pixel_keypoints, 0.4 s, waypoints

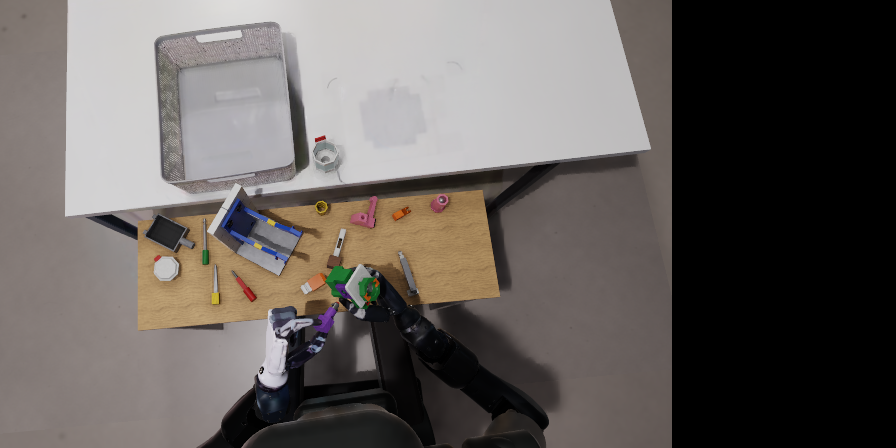R 10 127 889, -74 1 -67, -1 -100 -1, 17, tips -54 92 159, -59 132 171, -48 91 112, -66 101 104, -85 106 97. L -23 170 804, 87 -46 -17, -47 -66 -59, 13, tips -5 99 162, -6 142 168, 13 109 112, 26 107 111, 47 108 113. Camera 1061, -1 -22 -97

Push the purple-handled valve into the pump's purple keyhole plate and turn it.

R549594500506611500505595500i500499500m500500500 L432692508487639512494649502i500500500
